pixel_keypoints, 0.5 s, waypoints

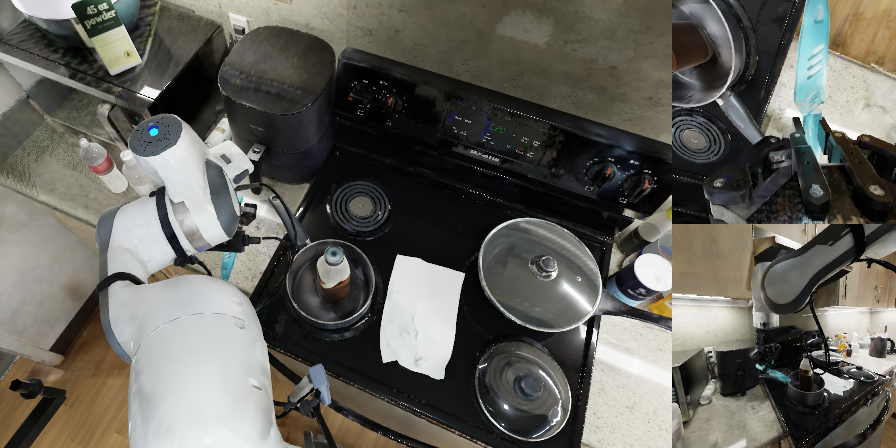R -204 2 858, 6 33 94, -100 -3 8, 18. Camera 979, 0 -46 -89

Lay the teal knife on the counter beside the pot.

R373454554395487550386488546
